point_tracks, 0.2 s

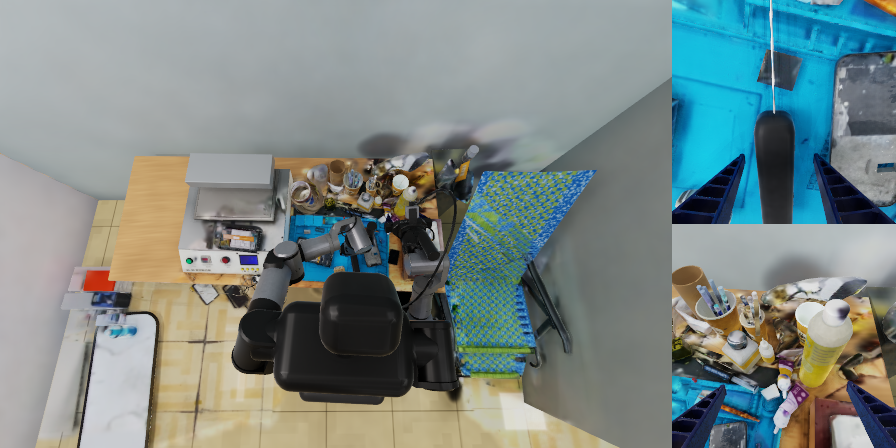R 253 -39 1107, -10 -61 79, 99 -12 3, 103. L 80 133 1286, 1 30 95, 99 -15 4, 61. Camera 1288, -1 -30 -95
0: (411.8, 233.6, 1.013)
1: (386.3, 215.6, 1.105)
2: (418.2, 211.8, 1.109)
10: (355.5, 247.8, 1.172)
11: (363.0, 252.5, 1.288)
12: (345.0, 255.4, 1.285)

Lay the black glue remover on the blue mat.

10: (355.0, 247.8, 1.174)
11: (357.9, 253.0, 1.289)
12: (348.9, 254.4, 1.288)
